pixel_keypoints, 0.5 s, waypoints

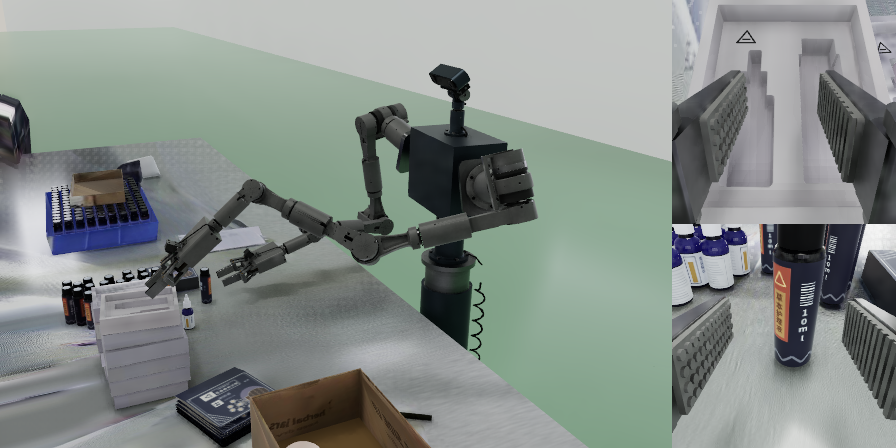R -350 167 2061, -87 40 -28, -42 -32 85, 56. L -424 146 1539, -72 70 3, -28 -33 90, 37. Base. Camera 938, 0 -94 -34

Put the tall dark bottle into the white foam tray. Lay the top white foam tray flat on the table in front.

R409566497376596499371583495 L355563514319610512320623517
